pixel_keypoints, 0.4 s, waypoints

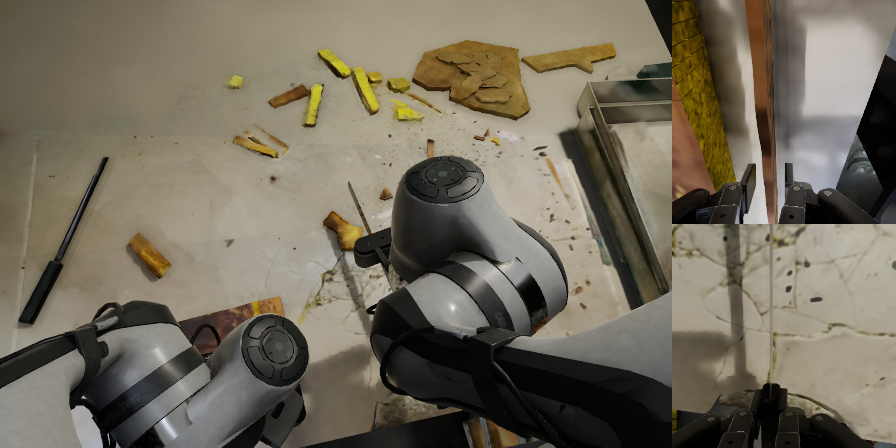R 120 169 668, 7 60 80, 93 -33 16, 17. L -200 286 672, -41 49 77, 26 87 -42, 28. Camera 772, 0 -43 -90

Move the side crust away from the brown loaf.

R584611500572668502584661498 L390753505376789512374761500
